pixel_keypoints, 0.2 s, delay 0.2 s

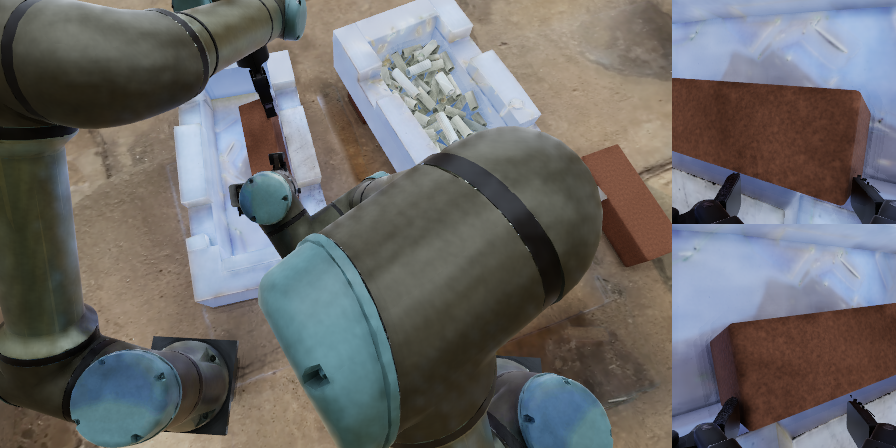R -116 -88 861, -5 -18 98, -11 -98 -18, 80. L -163 -283 932, 17 70 70, -28 -64 71, 81. Camera 925, -2 -31 -95

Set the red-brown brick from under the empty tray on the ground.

R446448503454476503448406501 L421256503433318500439341505
